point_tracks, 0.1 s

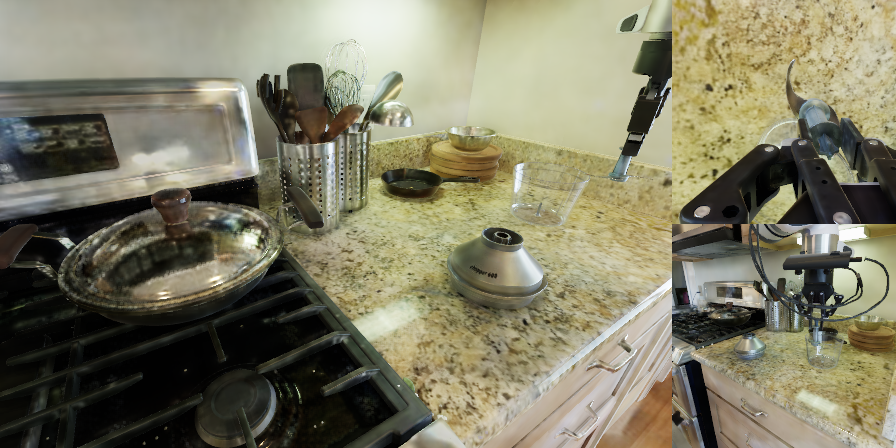R 509 -132 566, 1 89 46, -70 34 -63, 27. Camera 323, -1 -89 -46
0: (663.4, 70.0, 0.511)
1: (634.1, 144.6, 0.581)
2: (630.7, 149.7, 0.551)

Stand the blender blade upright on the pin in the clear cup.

0: (623.1, 53.4, 0.542)
1: (598.7, 127.2, 0.603)
2: (596.6, 128.9, 0.590)
